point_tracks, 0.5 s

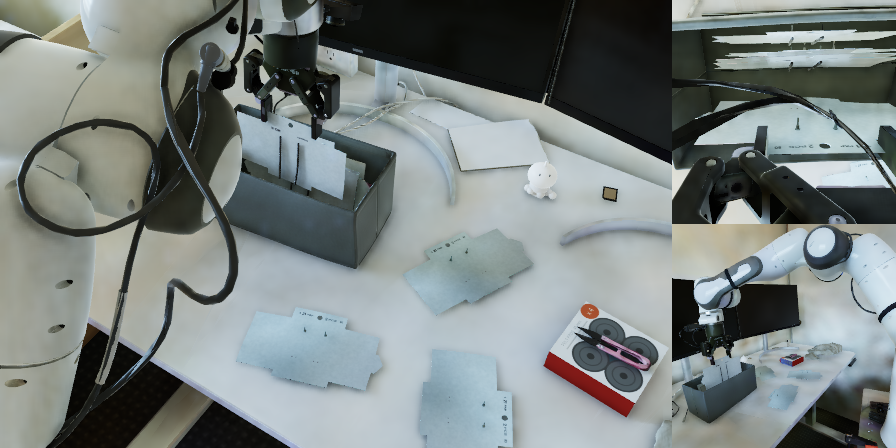R -66 -145 1105, -3 73 68, 88 34 -32, 80. Camera 915, 0 -67 -74
0: (291.0, 53.7, 1.023)
1: (262.9, 115.6, 1.121)
2: (321.2, 135.8, 1.089)

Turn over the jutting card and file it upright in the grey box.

0: (304.0, 79.6, 1.082)
1: (275.5, 141.2, 1.169)
2: (325.8, 157.4, 1.144)
